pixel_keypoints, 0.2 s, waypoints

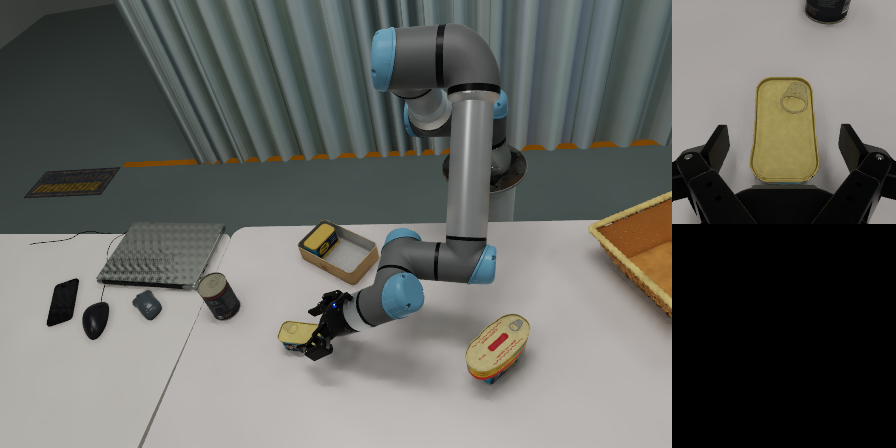R -69 237 1069, -65 37 66, 24 -73 64, 89. Camera 954, -20 -69 -70

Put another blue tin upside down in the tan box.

R506646512464695514477636509
